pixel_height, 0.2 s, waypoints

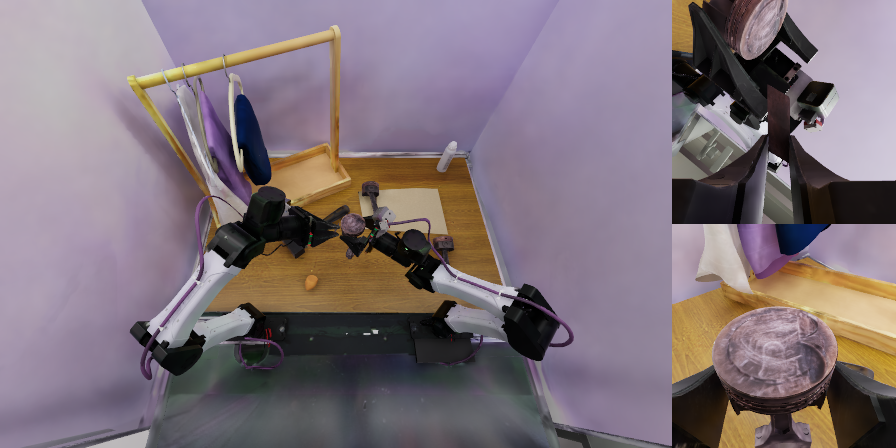R 43 729 392, -83 -5 56, 56 1 83, 70. L -9 618 329, 77 50 39, 20 -77 60, 16. Camera 976, 0 87 49, 100 0 0

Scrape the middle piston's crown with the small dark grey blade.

R351228250501501501460 L320234328511511514484
